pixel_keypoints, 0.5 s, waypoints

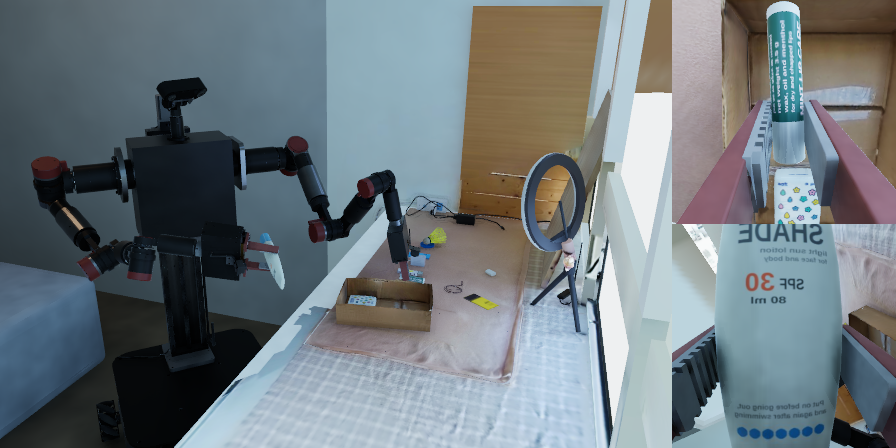R -148 80 1366, 99 14 5, -13 72 68, 53. L 203 147 1723, 21 93 31, -16 34 -93, 16. Base. Head 28 46. Camera 843, 0 -94 -34

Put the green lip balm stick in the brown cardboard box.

R385541500437544510436558490 L562533507569591511569586503 B500500500 E500500
